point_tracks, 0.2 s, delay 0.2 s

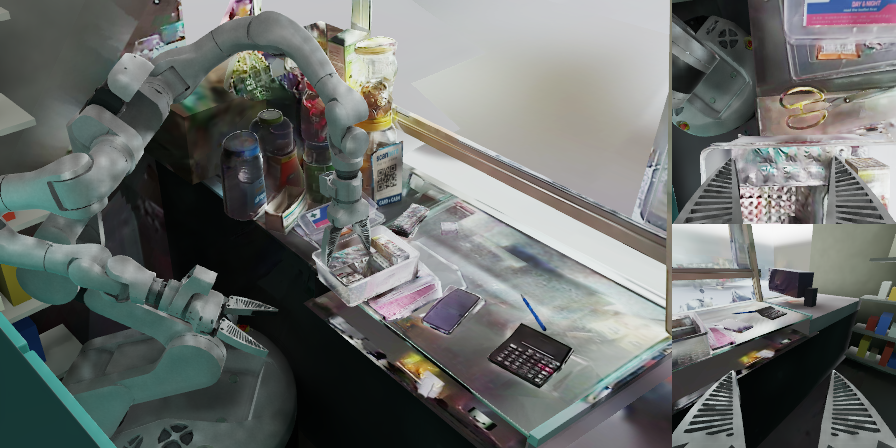R -147 234 1672, 92 36 14, -9 56 -83, 119. L 26 78 1946, 0 82 57, 82 -33 46, 117. Camera 1236, 0 -83 -56
0: (215.9, 312.8, 1.655)
1: (273.2, 310.9, 1.729)
2: (262.7, 353.9, 1.615)
10: (346.5, 215.6, 1.878)
11: (368.1, 245.7, 1.978)
12: (323.8, 264.4, 1.914)

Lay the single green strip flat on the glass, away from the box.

10: (346.5, 206.5, 1.861)
11: (367.2, 238.0, 1.960)
12: (324.1, 255.6, 1.898)
